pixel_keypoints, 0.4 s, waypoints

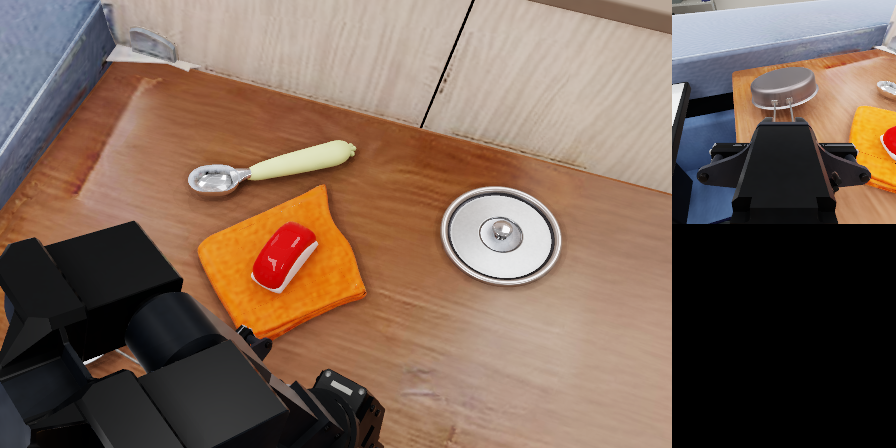R -120 104 619, -77 -26 59, 59 -64 49, 20. Camera 614, 0 -58 -81

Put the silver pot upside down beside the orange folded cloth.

R464816516339738526357709509
